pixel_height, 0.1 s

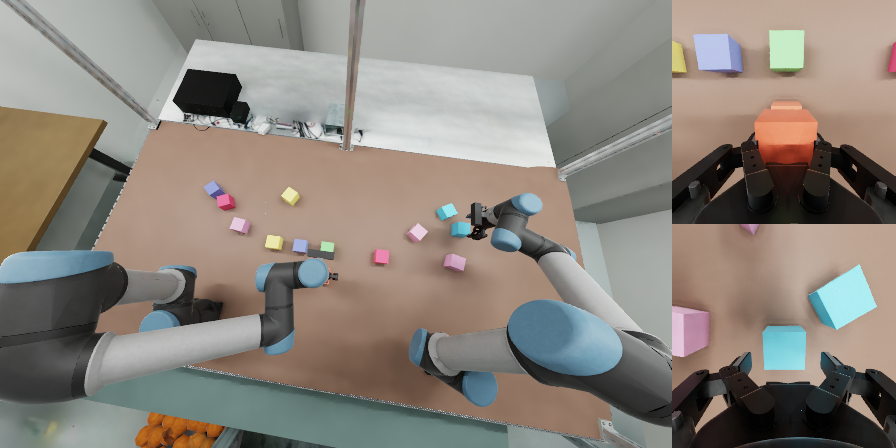R 622 870 234, 0 100 0, 18 0 98, 85. L -60 805 14, -1 100 0, 99 1 -14, 53. Camera 959, 0 96 27, 100 0 0

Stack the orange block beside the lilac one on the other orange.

R469226089500500500501 L321276154500500500460
